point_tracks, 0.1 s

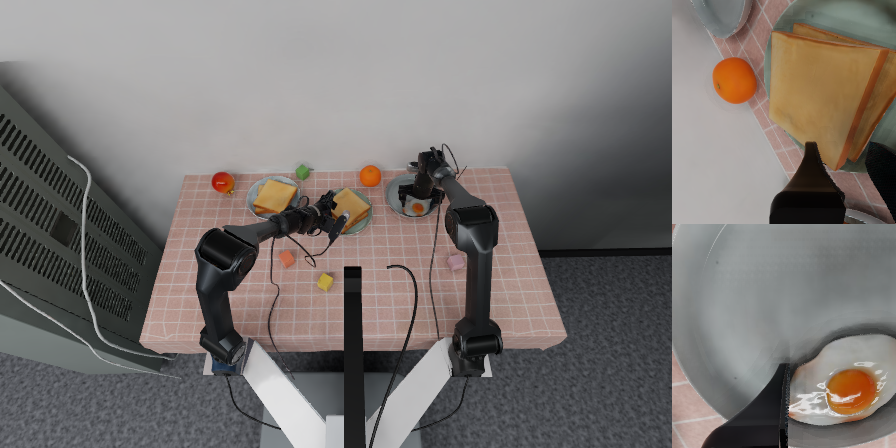R 268 -65 1154, 3 50 86, 99 12 -10, 82. L -19 -44 1091, 35 -15 93, -50 81 32, 39. Camera 976, -2 -52 -85
0: (424.7, 182.1, 1.050)
1: (402.1, 202.4, 1.159)
2: (433.4, 206.0, 1.149)
10: (314.2, 214.8, 0.979)
11: (325.2, 217.6, 1.100)
12: (334.5, 202.0, 1.081)

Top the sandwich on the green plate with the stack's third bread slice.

0: (426.7, 175.6, 1.015)
1: (403.8, 194.9, 1.127)
2: (434.9, 198.5, 1.118)
10: (304.2, 213.8, 0.967)
11: (314.4, 217.9, 1.089)
12: (323.8, 201.6, 1.073)
